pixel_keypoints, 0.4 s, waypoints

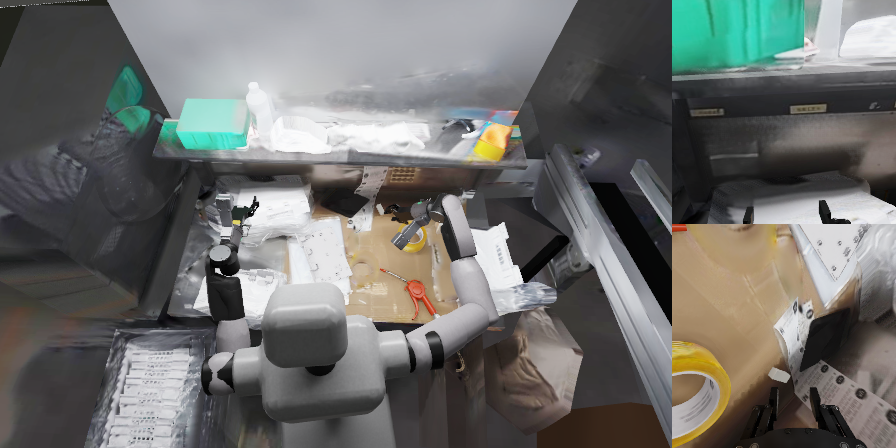R 200 -32 1398, -48 5 88, -69 -63 -34, 33. L -310 -81 1288, 4 -71 70, 100 4 -2, 70. Camera 1337, -2 -48 -88

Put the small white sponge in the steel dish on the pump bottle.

R567474522556484523546480527
